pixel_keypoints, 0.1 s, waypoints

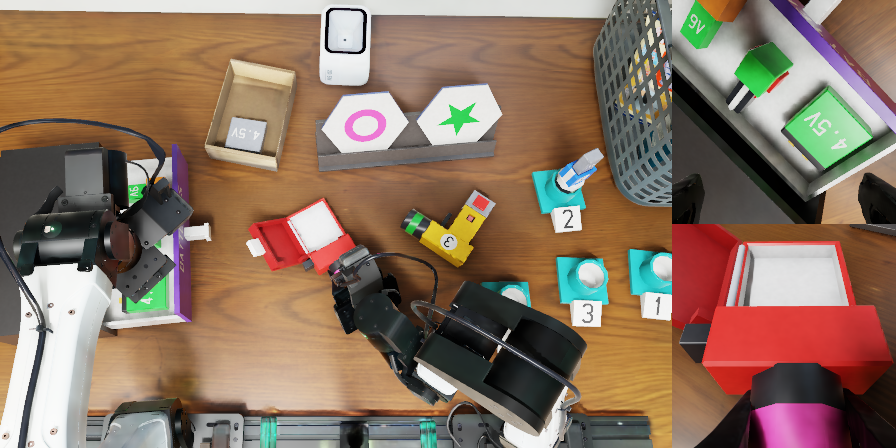R 11 76 912, -46 -55 70, 86 -49 17, 37. L -278 40 755, -19 9 98, 71 70 7, 72. Camera 900, 2 -33 -94

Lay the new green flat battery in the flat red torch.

R545644501502575504512566497 L266535521309606502284511533
